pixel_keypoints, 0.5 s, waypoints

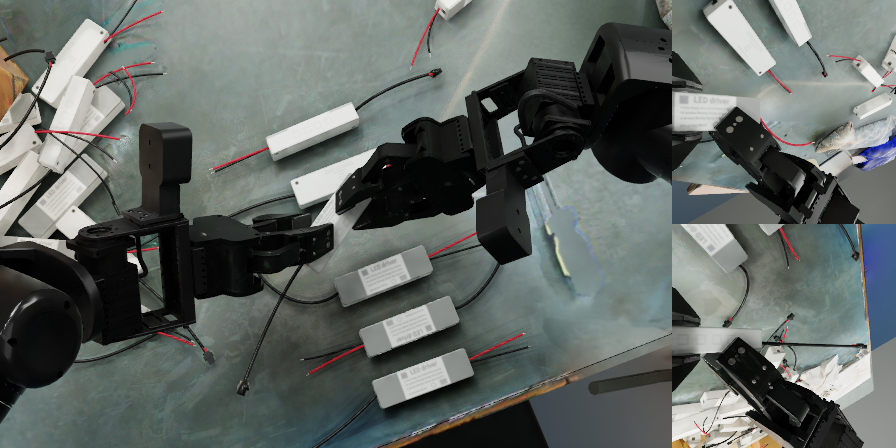R 19 -17 888, -81 39 44, -59 -54 -61, 21. L -24 9 881, 81 -19 55, 58 25 -77, 30. Camera 975, 0 -20 -98

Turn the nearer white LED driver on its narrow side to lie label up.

R635387492544488498511439486 L369552499483519514471510487
